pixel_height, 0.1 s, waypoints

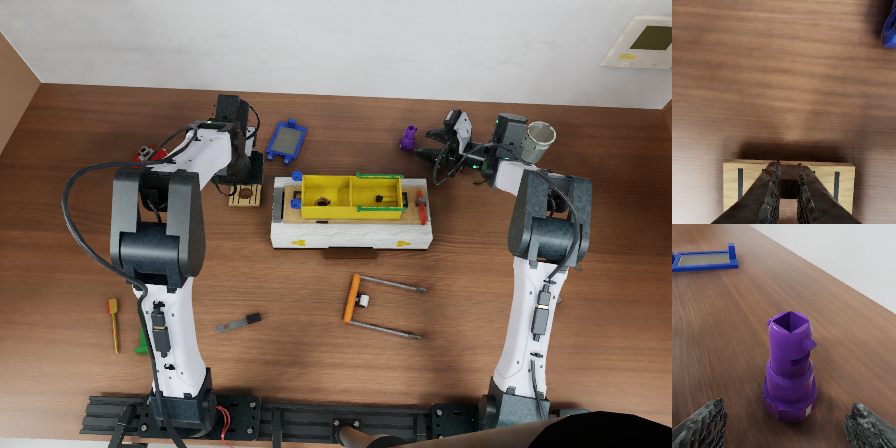R 225 796 610, -84 25 47, 49 1 87, 56. L -181 808 519, 0 96 29, 100 0 0, 7. Camera 836, 2 89 45, 100 -2 0

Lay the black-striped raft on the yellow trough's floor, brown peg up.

R427143042501501499499 L244165066507501500493
